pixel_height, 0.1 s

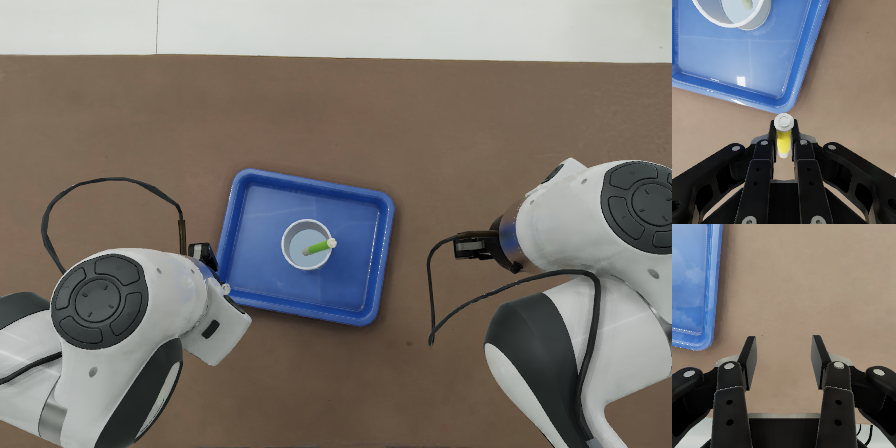R 231 638 58, 0 100 0, 100 0 6, 46. L -170 674 0, 0 100 2, 9 2 -100, 15. Camera 865, 2 99 15, 100 -2 0

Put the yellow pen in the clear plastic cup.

R484250227500500500501 L262258237500504461485
